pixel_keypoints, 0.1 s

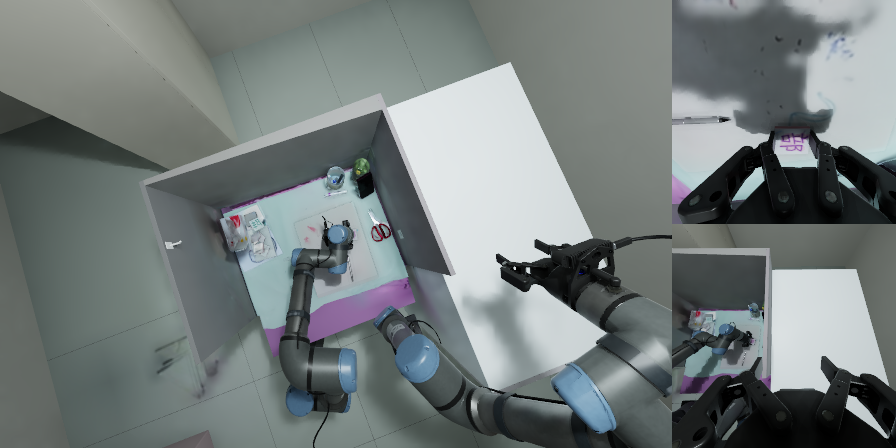R 411 59 599, -14 -37 92, 94 -35 1, 87. L 71 57 1309, 21 6 97, -15 -98 9, 53. Camera 1331, -1 -9 -100

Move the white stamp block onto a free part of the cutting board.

L510516502513512500514522503
